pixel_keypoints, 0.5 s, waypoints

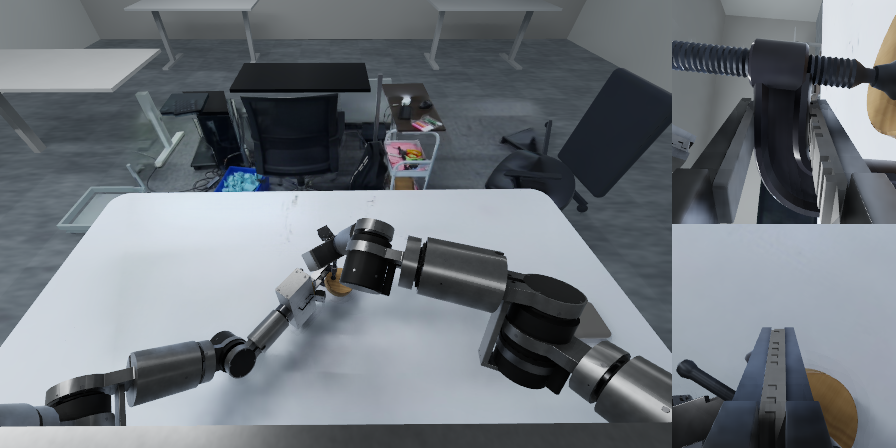R -32 72 730, -32 21 92, 82 -42 38, 0. L -25 116 758, 60 -59 55, 5 71 71, 19. Base. Camera 735, 0 -68 -73

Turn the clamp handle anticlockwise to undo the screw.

R503528481483541483490536483 L460613498491567489491561507 B499501500
